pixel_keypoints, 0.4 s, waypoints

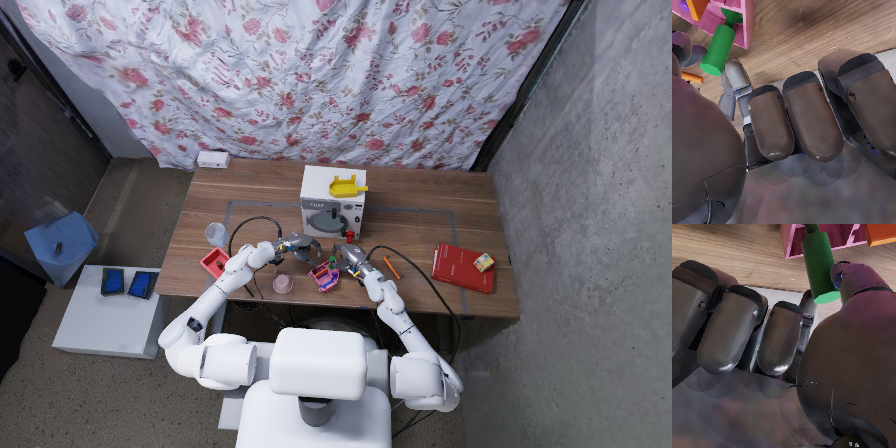R -14 144 1441, -52 33 79, -12 88 -45, 18, tips -59 -148 230, -61 -178 229, -25 -141 141, -5 -144 132, 11 -151 128. L -74 141 1409, 45 70 55, 22 -69 70, 29, tips -70 144 216, -71 185 220, -35 149 125, -21 153 116, -2 162 108. Camera 1383, 2 -52 -86

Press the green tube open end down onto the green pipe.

R513542504497550501496557507t500500500 L466522500483544503480562497t500500500i500499500m500500500
